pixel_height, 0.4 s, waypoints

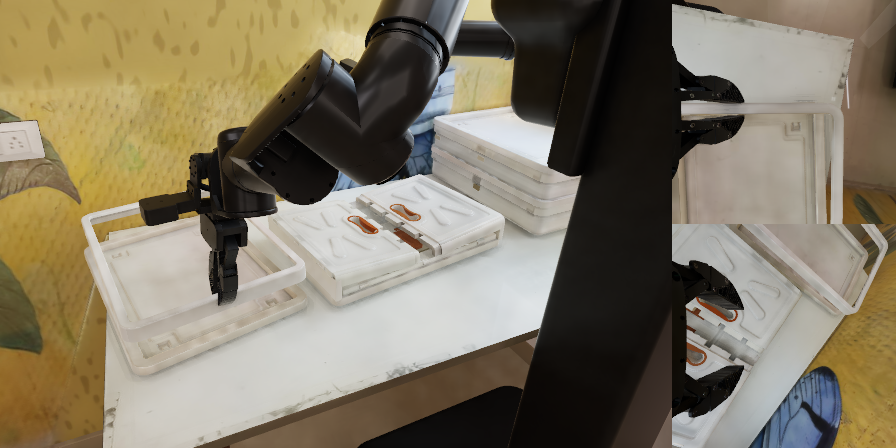R 49 402 1083, -37 91 17, 42 0 91, 84. L -205 511 678, -11 99 -8, -54 1 84, 18. Camera 612, 0 48 88, 100 0 0

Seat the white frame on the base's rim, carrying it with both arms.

R357157211500500500499 L219280147500521501482
